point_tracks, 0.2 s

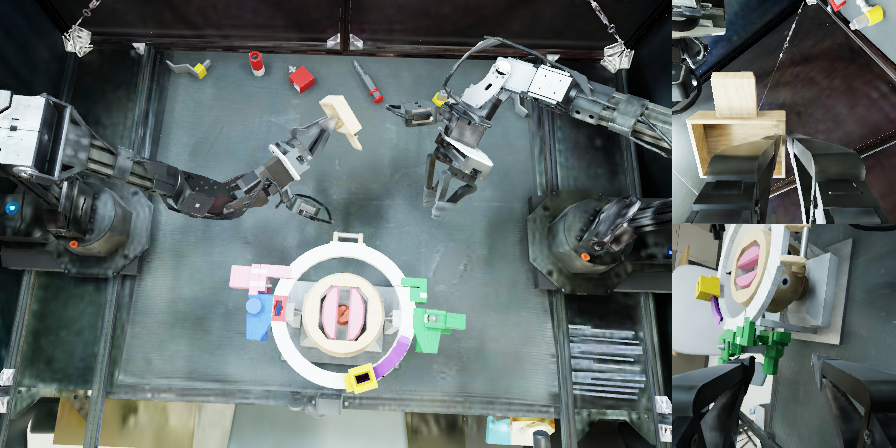R 151 -28 808, -44 83 34, -8 -41 91, 43. L -7 -173 858, 80 -59 10, -29 -23 93, 3. Camera 1008, 0 -27 -96
0: (473.2, 138.1, 0.767)
1: (437.9, 214.1, 0.780)
2: (427.9, 198.8, 0.837)
10: (273.3, 161.5, 0.846)
11: (330.1, 119.7, 0.869)
12: (334.1, 120.3, 0.848)

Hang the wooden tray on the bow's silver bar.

0: (496.1, 139.7, 0.729)
1: (459.9, 215.8, 0.779)
2: (453.3, 190.8, 0.827)
10: (288.5, 156.3, 0.801)
11: (335.2, 102.7, 0.833)
12: (340.7, 102.0, 0.815)
